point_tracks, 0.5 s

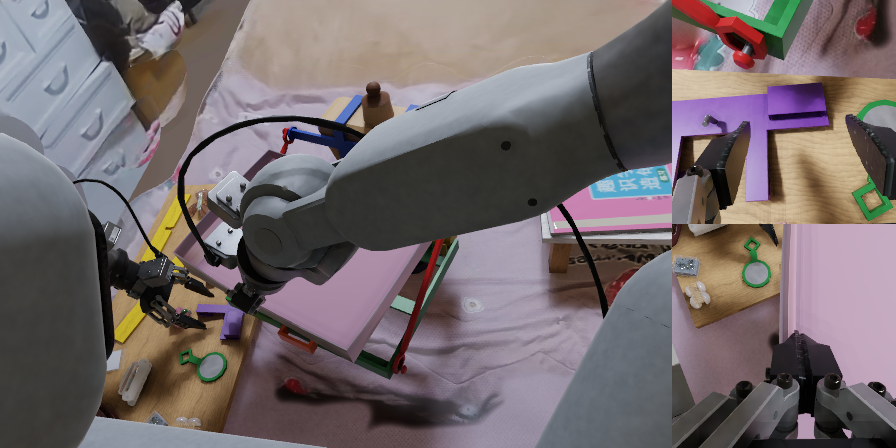R -111 103 705, -23 39 89, 55 -70 45, 3. L -240 160 952, 73 47 50, -6 76 -64, 61. Camera 860, -22 -64 -74
0: (264.0, 272.7, 0.598)
1: (249.5, 306.4, 0.699)
2: (260.2, 293.1, 0.710)
10: (147.0, 283.7, 0.892)
11: (201.1, 330.5, 0.926)
12: (210.7, 292.2, 0.978)

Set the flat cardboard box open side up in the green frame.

0: (271.3, 281.4, 0.640)
1: (257.0, 315.2, 0.739)
2: (264.9, 304.2, 0.749)
10: (146.9, 283.7, 0.892)
11: (201.0, 330.5, 0.926)
12: (210.7, 292.1, 0.978)
